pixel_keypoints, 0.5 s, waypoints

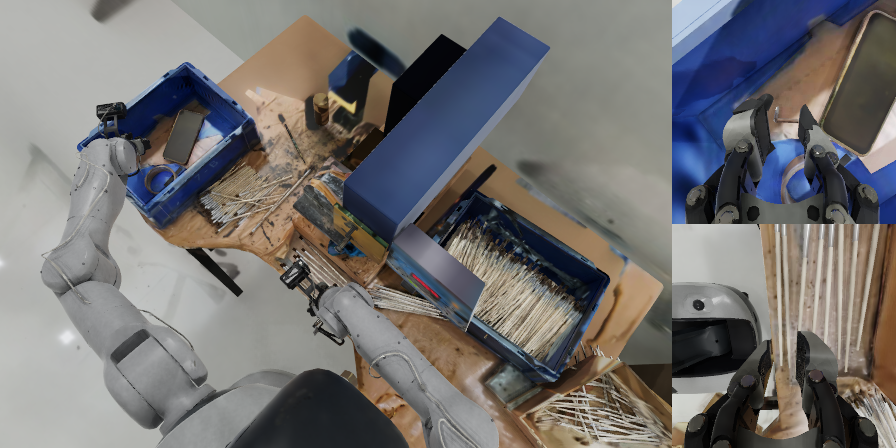R -46 188 1165, -29 4 96, 71 -66 24, 23. L -556 -228 1280, -13 -33 94, 98 -19 7, 22. Camera 1205, 0 -34 -94

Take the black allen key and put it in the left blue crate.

R488608516475622515489601516 L292391501316377501293382500
